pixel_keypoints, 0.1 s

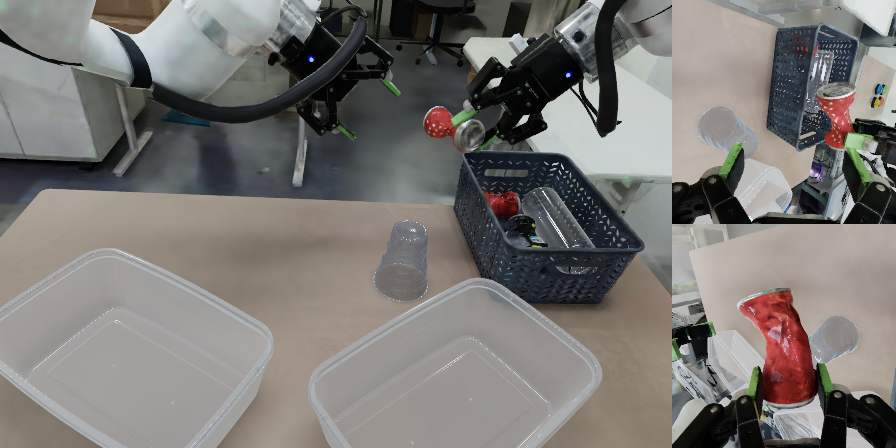R 204 -140 722, -72 55 42, 70 57 43, 50. L 60 -166 717, 70 46 54, 68 -66 -32, 84. Camera 573, 6 -79 -61

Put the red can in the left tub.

R691294493612353495621374473 L474259503558285496513367502
